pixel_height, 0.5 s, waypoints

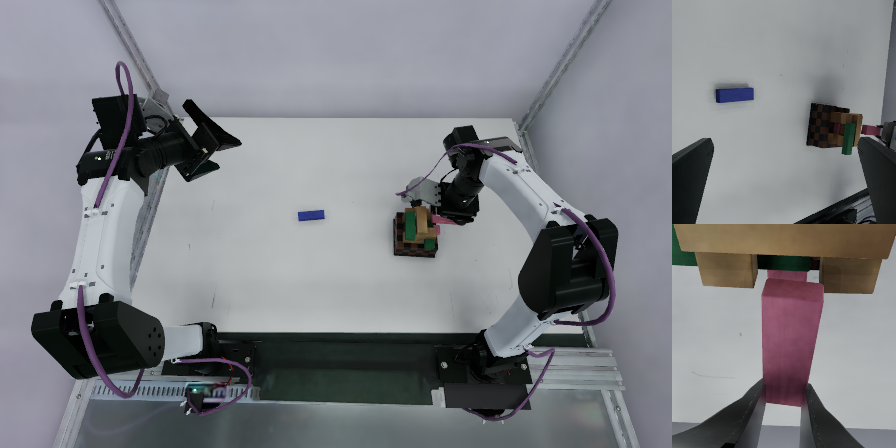R 292 731 418, -6 100 6, 11 -5 99, 23. L -240 553 475, 44 51 74, 69 -72 9, 92. Camera 852, -1 88 48, 100 1 0

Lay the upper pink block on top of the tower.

R446205149496496501490 L222152299500500500500
